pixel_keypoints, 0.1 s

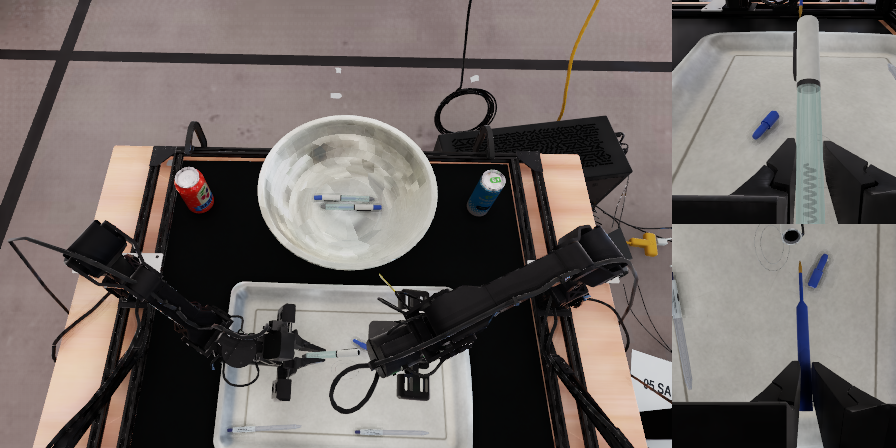R 120 228 854, -17 39 91, 7 -91 40, 6. L -32 259 928, 94 16 30, -2 91 -42, 13. Camera 1024, 0 -43 -90

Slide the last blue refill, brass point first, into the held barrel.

R581667487562694490562678488 L424688500483703503484687497
